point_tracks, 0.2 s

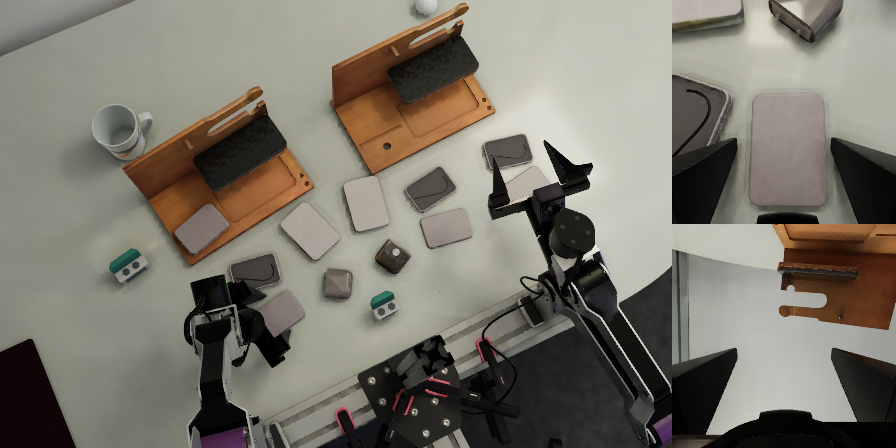R 309 -115 1290, -28 -89 37, -95 31 3, 89. L -113 165 1397, 40 -7 91, 58 79 -19, 75. Camera 1407, 0 -25 -97
0: (548.3, 218.8, 1.246)
1: (552.2, 145.3, 1.289)
2: (489.9, 165.6, 1.292)
10: (239.6, 328.1, 1.288)
11: (288.6, 336.5, 1.388)
12: (259.0, 294.0, 1.406)

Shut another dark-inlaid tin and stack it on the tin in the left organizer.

0: (548.3, 218.8, 1.246)
1: (552.3, 145.3, 1.289)
2: (490.0, 165.5, 1.292)
10: (240.2, 329.2, 1.292)
11: (287.8, 335.9, 1.393)
12: (260.8, 297.2, 1.410)
